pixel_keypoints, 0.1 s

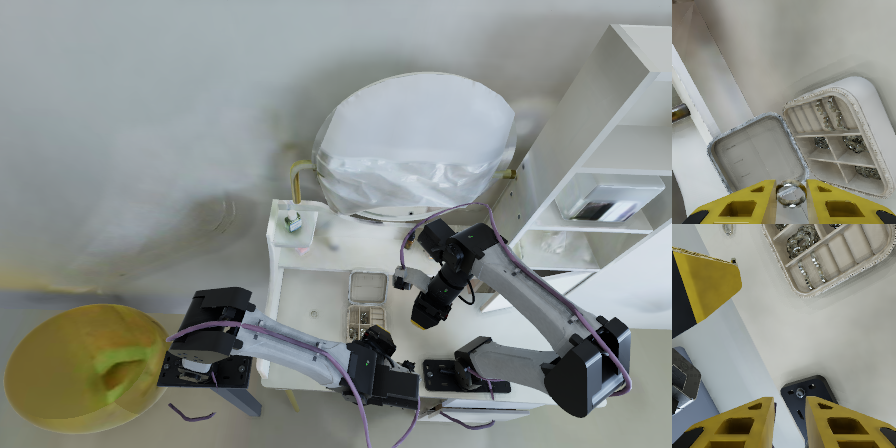R 181 209 773, -37 75 55, 45 -37 81, 16. L 90 252 788, 27 -19 95, -46 84 30, 15. Camera 896, 3 -57 -82

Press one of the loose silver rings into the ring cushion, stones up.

R611588500580648504584636497 L540727479549673474557663469
